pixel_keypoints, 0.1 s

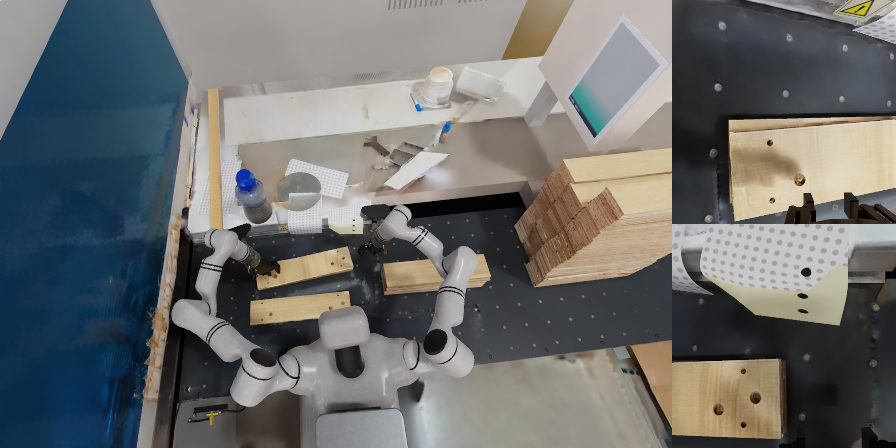R 120 109 1297, -19 39 90, 96 -11 25, 51. L -231 177 1267, 31 41 86, 93 -31 -19, 32. Camera 1288, -2 -49 -87

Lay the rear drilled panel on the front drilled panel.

R531528512515546512529542510 L414558512435570512426576510
